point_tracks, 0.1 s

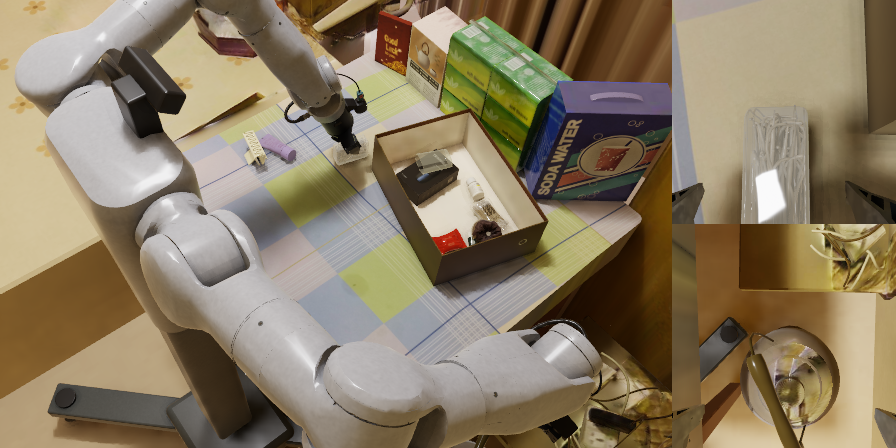R 307 297 1026, 14 47 87, 60 66 -45, 74. L 30 -189 1493, 31 34 89, 38 81 -45, 63. Camera 1174, 0 -57 -82
0: (537.7, 390.5, 0.922)
1: (506.3, 386.4, 1.047)
2: (549.2, 432.4, 1.005)
10: (332.8, 117.8, 1.386)
11: (355.8, 156.6, 1.474)
12: (342.1, 129.8, 1.511)

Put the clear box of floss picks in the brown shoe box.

0: (537.7, 390.7, 0.922)
1: (506.3, 386.5, 1.047)
2: (549.4, 432.6, 1.005)
10: (333.9, 120.5, 1.393)
11: (356.7, 159.2, 1.481)
12: (342.9, 132.2, 1.519)
